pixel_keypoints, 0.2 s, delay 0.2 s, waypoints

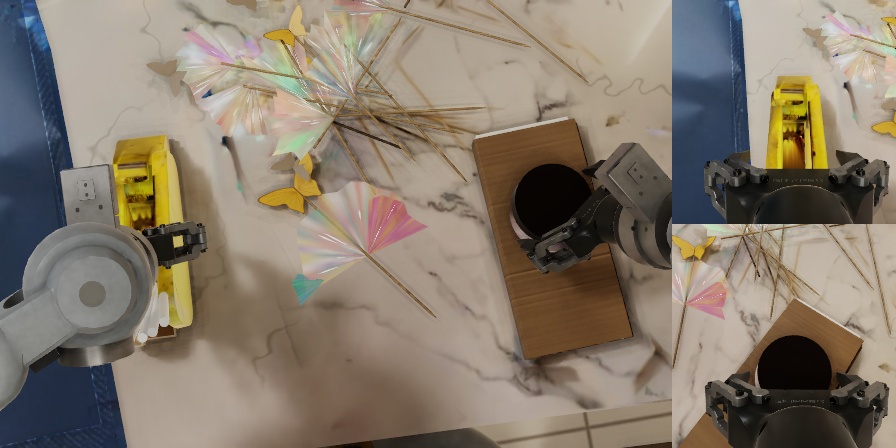R 228 -19 1158, -31 -10 95, 68 -71 14, 102. L -202 13 1112, -5 -12 99, 99 -12 3, 102. Camera 1168, 0 -19 -98

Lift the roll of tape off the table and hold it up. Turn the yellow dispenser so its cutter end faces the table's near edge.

R771490500673535500747414500 L292542513366505511250528511
